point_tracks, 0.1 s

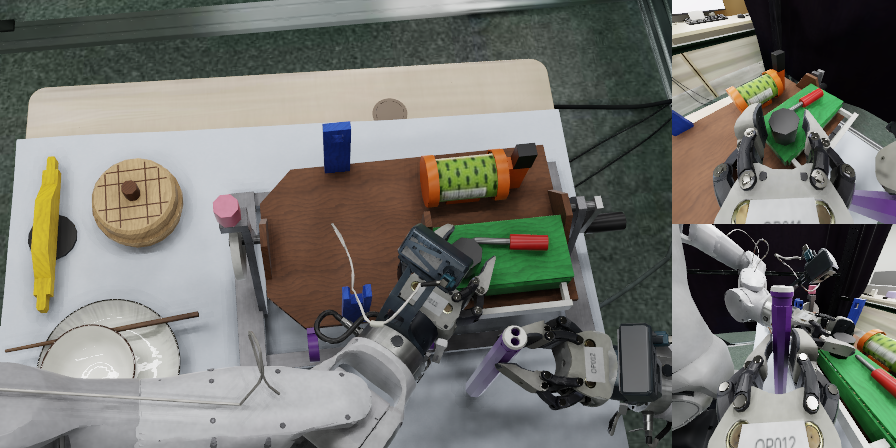R 175 134 814, -97 -19 -15, 12 -92 37, 23. L 151 28 883, 59 -67 44, 80 55 -23, 51. Camera 1014, 0 -37 -93
0: (610.7, 371.8, 0.832)
1: (503.4, 374.0, 0.806)
2: (505.2, 333.0, 0.822)
10: (411.1, 326.9, 0.830)
11: (496.5, 266.5, 0.875)
12: (443.7, 231.5, 0.892)

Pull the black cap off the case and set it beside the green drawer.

0: (610.9, 371.7, 0.831)
1: (503.9, 362.8, 0.810)
2: (504.7, 343.8, 0.817)
10: (410.9, 326.3, 0.830)
11: (496.8, 265.9, 0.874)
12: (443.0, 230.3, 0.891)
